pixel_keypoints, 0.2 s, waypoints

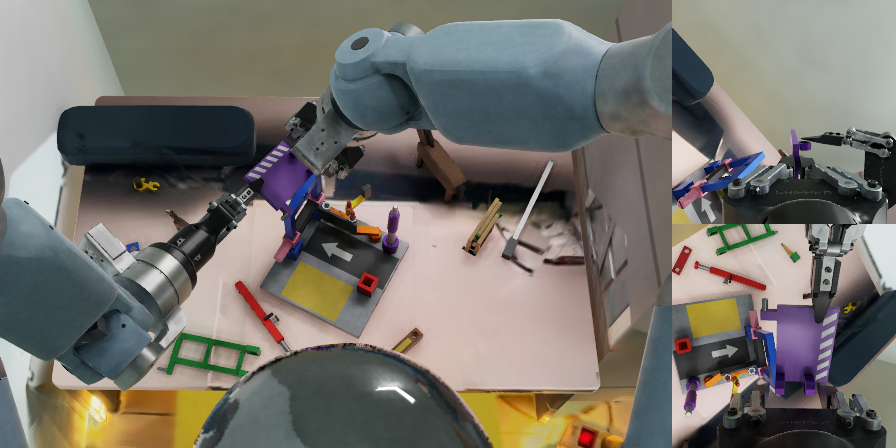R -36 -87 1119, -27 17 95, -73 -68 -8, 53. L -100 -49 1079, 47 -55 69, 51 -46 -72, 7. Camera 1215, 0 -43 -90

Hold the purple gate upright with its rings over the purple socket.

R500360488497429490454367489 L367521500425436502418448498
